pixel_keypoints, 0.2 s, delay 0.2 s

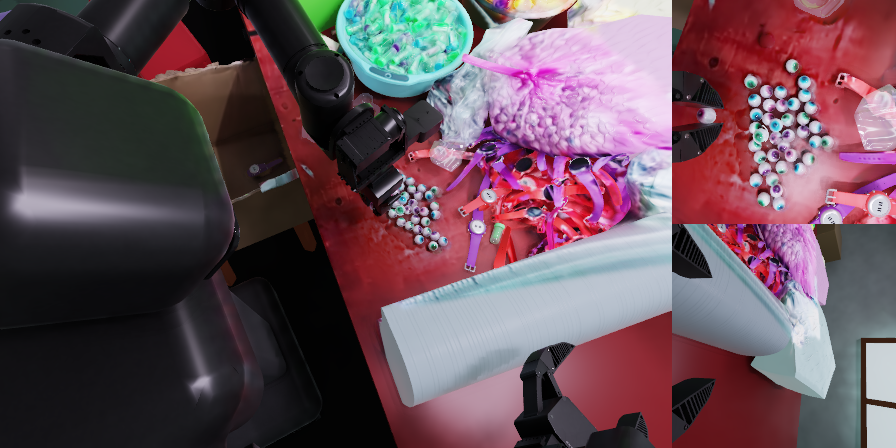R 335 189 493, 73 -40 56, 62 73 -28, 94. L 74 -38 741, 11 33 94, 63 70 -32, 15. Camera 751, 0 -37 -93

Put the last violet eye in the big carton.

R712635558706527577775628577 L472348548487416532483406529
